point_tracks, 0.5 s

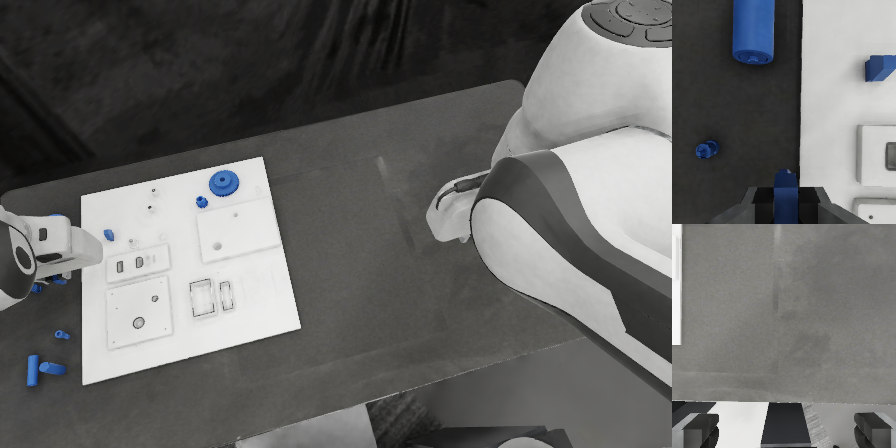R 201 -2 525, 3 46 89, 96 -27 11, 77. L -494 91 761, -1 44 90, 96 -24 13, 11. Camera 790, -1 -43 -90
0: (539.9, 165.2, 0.419)
1: (464.2, 233.3, 0.520)
2: (537.3, 211.7, 0.530)
10: (10.8, 249.5, 0.653)
11: (65.5, 273.5, 0.763)
12: (46.9, 278.1, 0.758)

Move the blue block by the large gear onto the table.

0: (539.9, 165.2, 0.419)
1: (464.1, 233.3, 0.520)
2: (537.3, 211.7, 0.531)
10: (11.1, 262.4, 0.669)
11: (64.0, 284.2, 0.778)
12: (49.1, 287.8, 0.776)
